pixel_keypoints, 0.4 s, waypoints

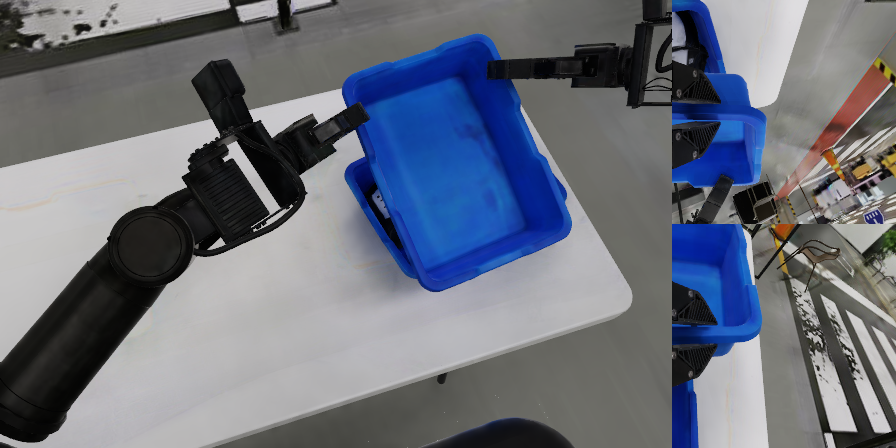R 236 -222 749, -76 -15 63, 65 -20 74, 17. L 26 -144 704, 55 -44 71, 64 -32 -70, 17. Camera 826, 0 -46 -89

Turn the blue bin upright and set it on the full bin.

R737276585657284602664285582 L488388616536346616529358597
